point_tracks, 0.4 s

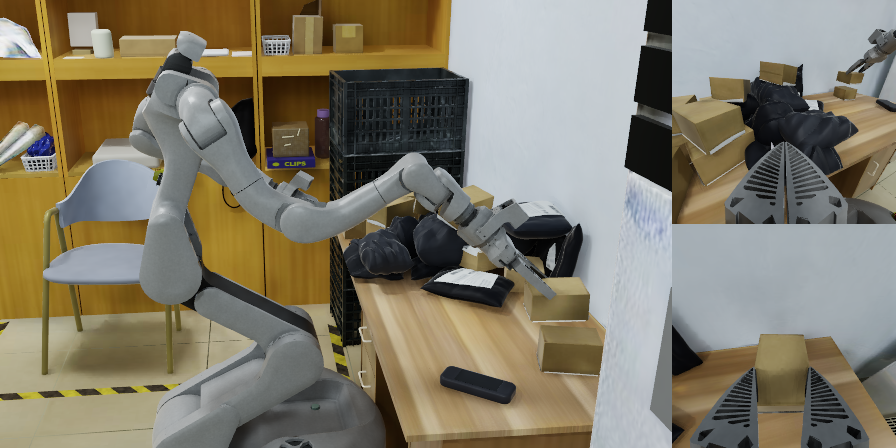R 473 138 1649, 75 64 17, -6 32 -95, 79. L 33 0 2220, 90 41 -13, -28 33 -90, 0. Base. Camera 883, 0 -94 -34
0: (507.2, 251.4, 1.629)
1: (540.3, 276.6, 1.696)
2: (549.5, 294.0, 1.602)
10: (311.3, 208.2, 2.235)
11: (345.8, 225.2, 2.211)
12: (347.5, 223.1, 2.229)
base: (0.000, 0.000, 0.000)

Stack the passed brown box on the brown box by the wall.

0: (522.9, 269.6, 1.624)
1: (557.9, 298.0, 1.670)
2: (562.7, 309.8, 1.614)
10: (311.2, 208.1, 2.235)
11: (345.8, 225.0, 2.211)
12: (347.5, 222.8, 2.229)
